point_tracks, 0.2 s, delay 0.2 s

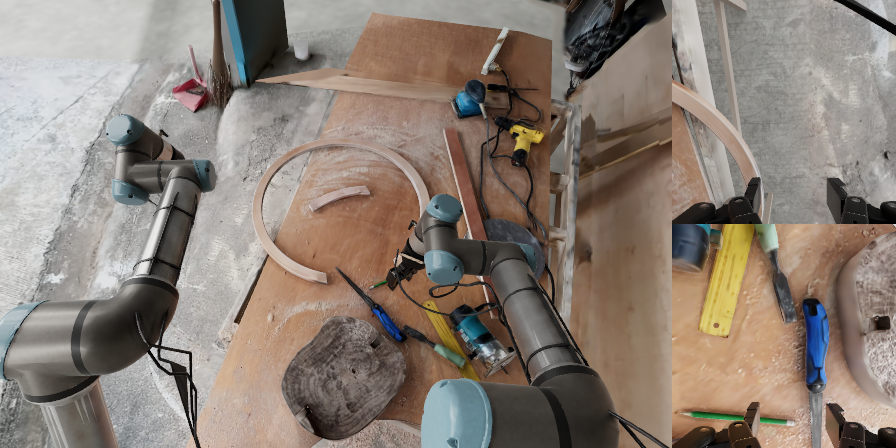R 176 159 1115, -22 63 74, -78 34 -52, 58. L -413 -131 1187, 19 25 95, -92 -29 26, 57. Camera 1151, 0 -54 -84
0: (415.4, 256.8, 1.025)
1: (409.3, 275.8, 1.135)
2: (389.5, 287.6, 1.094)
10: (172.2, 163.5, 1.073)
11: (184.8, 176.2, 1.197)
12: (206.6, 183.0, 1.176)

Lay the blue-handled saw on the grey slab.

0: (406.8, 283.4, 1.034)
1: (401.8, 300.8, 1.142)
2: (382.4, 313.7, 1.100)
10: (171.5, 163.2, 1.069)
11: (184.2, 176.0, 1.193)
12: (206.1, 182.9, 1.173)
